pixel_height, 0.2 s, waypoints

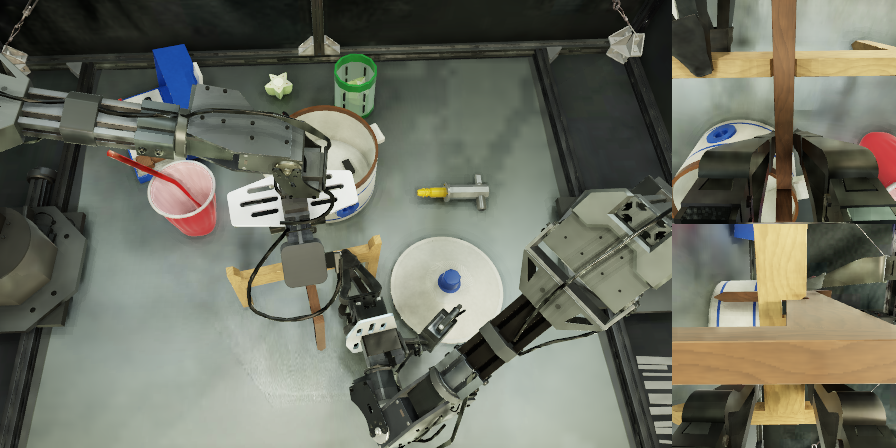R 11 673 275, -22 0 97, 2 -100 1, 34. L -56 649 325, -3 100 8, -98 -1 -22, 12. Camera 778, 0 90 44, 100 0 0

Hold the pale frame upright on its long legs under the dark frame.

R347263105500500501466 L297225129500500500488
